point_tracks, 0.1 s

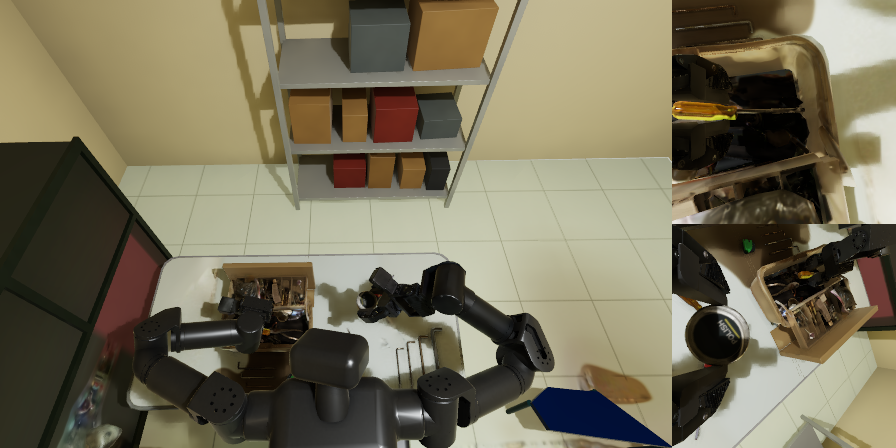R 94 253 1184, -54 19 82, 50 -72 49, 68. L -293 391 1339, -19 54 82, 16 -81 57, 19. Camera 1392, -2 -57 -82
0: (389.0, 301.1, 1.086)
1: (358.4, 312.7, 1.162)
2: (370.7, 290.6, 1.205)
10: (256.8, 319.4, 1.240)
11: (258.1, 324.7, 1.350)
12: (255.1, 335.1, 1.327)

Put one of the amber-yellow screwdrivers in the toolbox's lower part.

0: (389.0, 301.0, 1.086)
1: (359.2, 311.3, 1.165)
2: (369.9, 291.9, 1.203)
10: (257.3, 319.5, 1.244)
11: (257.9, 327.1, 1.348)
12: (256.3, 332.4, 1.337)
